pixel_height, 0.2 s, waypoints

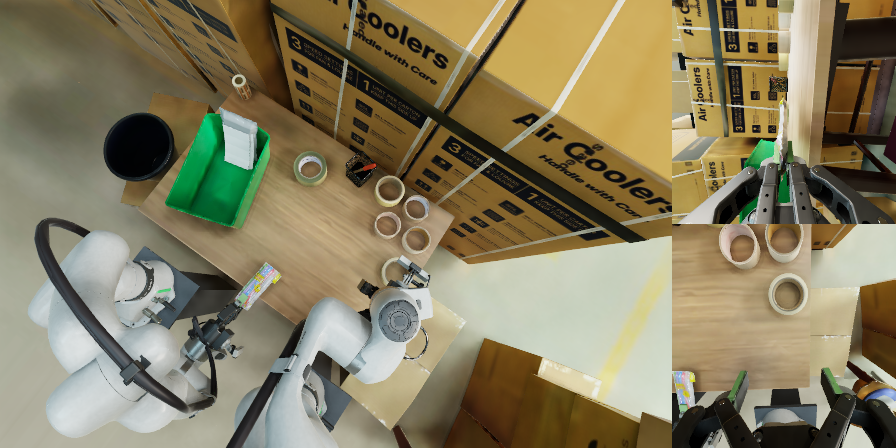R 124 954 -25, 6 99 8, 82 0 -57, 85. L -300 1163 -30, 66 1 75, 2 100 -2, 4. Camera 1201, 0 98 18, 100 0 0

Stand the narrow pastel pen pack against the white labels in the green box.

R384298247500500500501 L243298048502499502496
